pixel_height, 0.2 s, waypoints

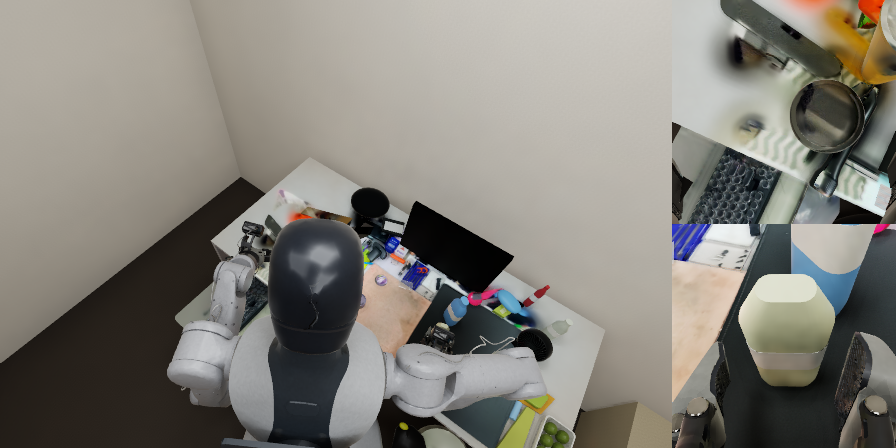R 416 1259 389, 39 32 86, 91 3 -42, 69. L -232 1101 653, 19 58 79, 97 2 -25, 121. Camera 1332, 2 82 57, 100 -3 0

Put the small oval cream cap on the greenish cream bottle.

R437337086496499500501
